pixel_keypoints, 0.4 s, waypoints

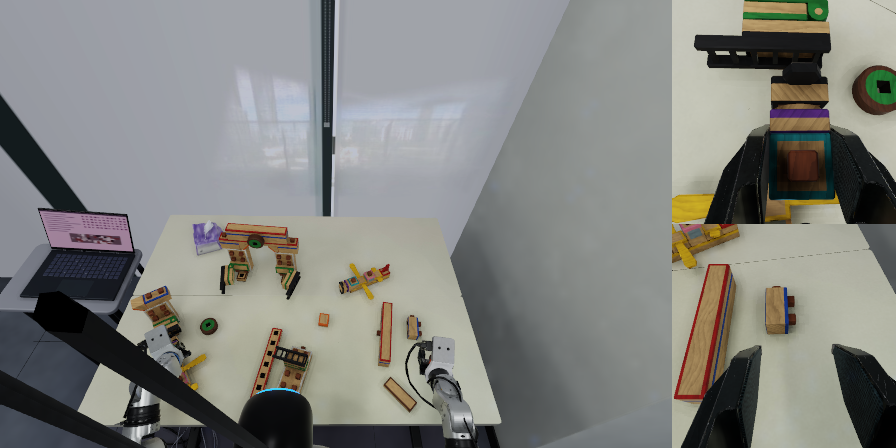R 250 335 858, 9 -22 97, 99 11 -6, 41. L -453 347 904, -36 4 93, 85 -40 35, 31. Camera 1000, 2 -68 -73

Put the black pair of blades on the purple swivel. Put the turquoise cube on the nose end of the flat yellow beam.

R604736500580686500606691500 L333713516339689505331695516
